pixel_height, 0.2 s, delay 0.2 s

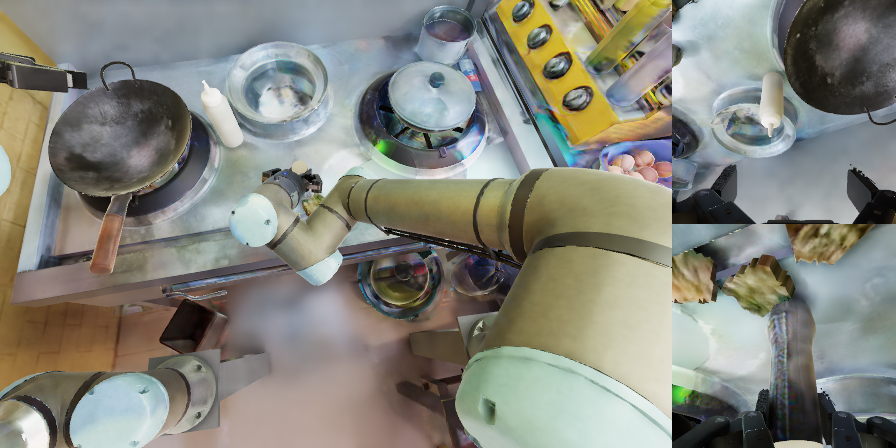R -86 653 379, 13 70 70, -98 1 17, 41. L -419 347 375, 23 74 63, -94 0 34, 88. Camera 774, 0 94 35, 100 0 0

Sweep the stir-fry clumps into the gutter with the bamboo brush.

R304180122500500500460 L060073427
